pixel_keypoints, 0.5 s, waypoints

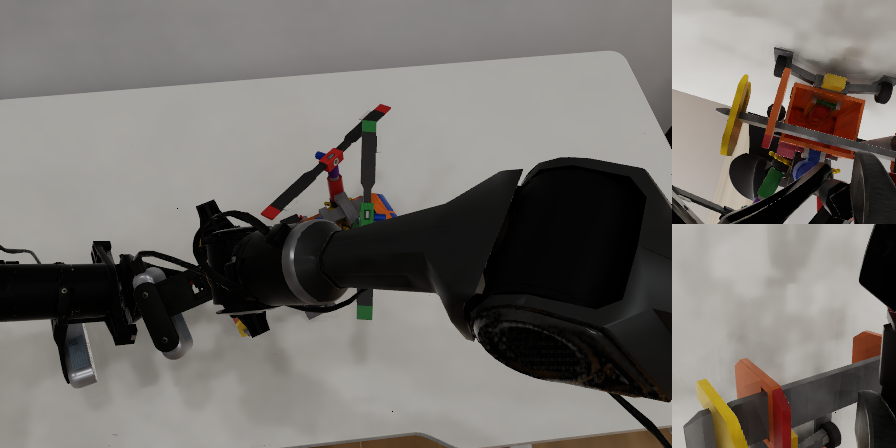R -123 51 681, -23 7 97, -39 -92 -3, 13. L -184 72 686, 83 1 56, -44 -60 67, 11. Camera 718, 0 -51 -86

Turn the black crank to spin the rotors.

R399572497395584498388556498 L234619493343599491348617502
